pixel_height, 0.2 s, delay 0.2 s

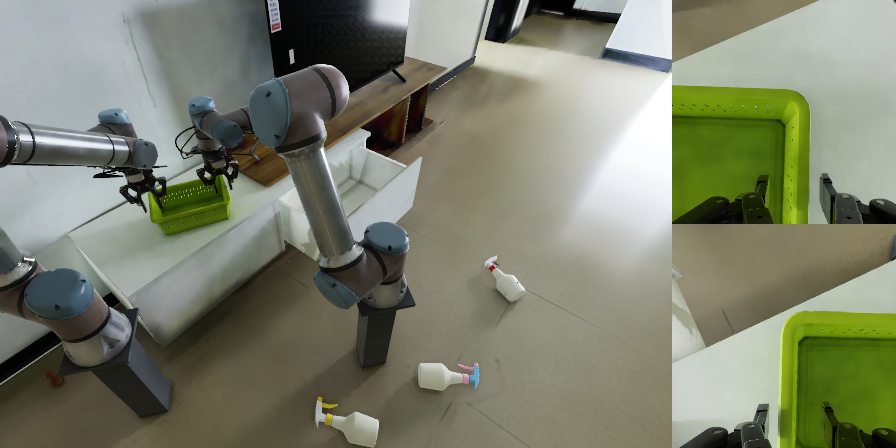R -397 796 1007, 0 100 0, -91 0 -42, 44. L -610 798 910, 6 99 -11, -91 0 -42, 44. Camera 1314, 0 69 72, 100 0 0

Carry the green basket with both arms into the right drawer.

R224190509500500500499 L153208509500500500499
